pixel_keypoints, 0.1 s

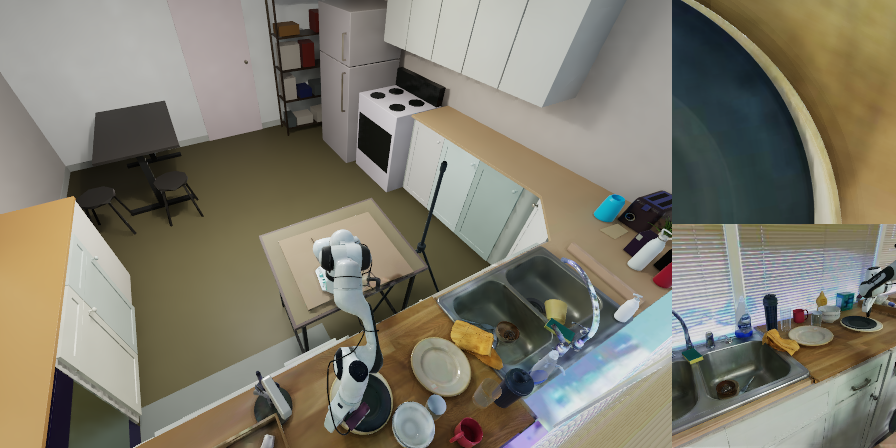R 16 767 1219, -18 84 52, -64 29 -71, 4. Camera 1436, 0 -72 -69

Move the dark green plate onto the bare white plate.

R510773504507793507501804500
